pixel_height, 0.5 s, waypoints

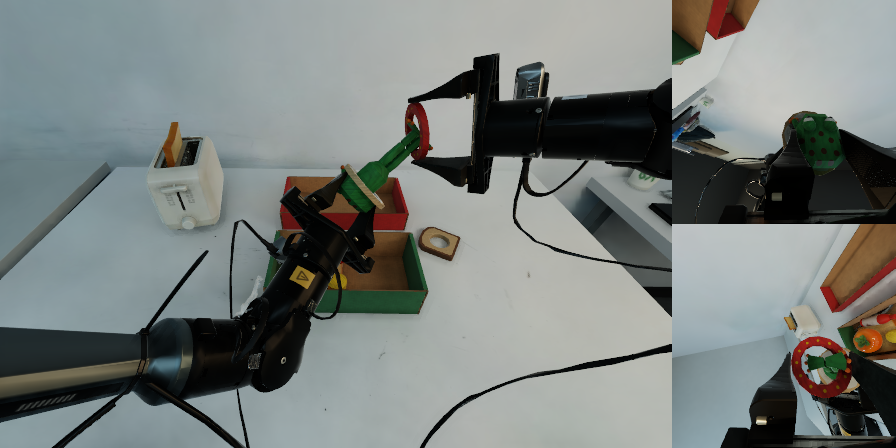R 114 155 344, -74 31 59, 19 95 -27, 70. L 28 234 312, 44 -20 88, -70 -69 19, 52. Camera 512, 1 68 73, 100 -2 0

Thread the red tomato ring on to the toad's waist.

R411133355501487462489 L353195278500500500460
